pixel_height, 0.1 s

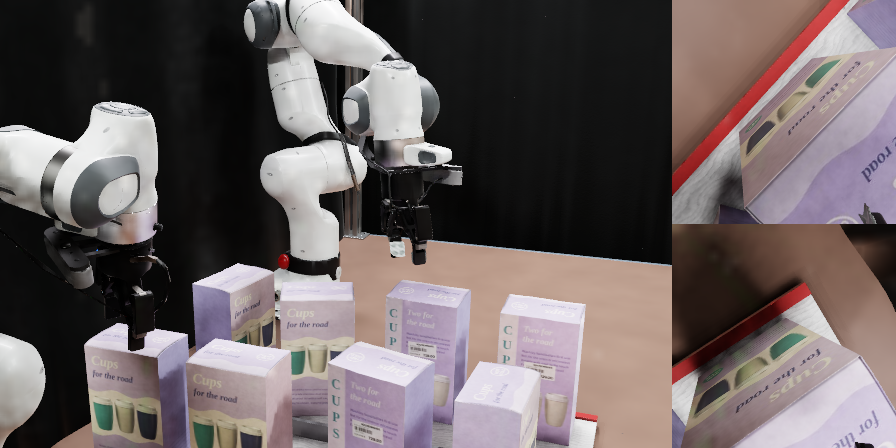R -308 507 1116, -12 98 18, -57 -21 80, 81. L 128 499 1405, 8 99 -15, 37 -17 -91, 81. Camera 771, 0 29 96, 100 0 0

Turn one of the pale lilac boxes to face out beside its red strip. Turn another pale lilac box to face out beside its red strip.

R138334267496515503500 L396259276502514500499
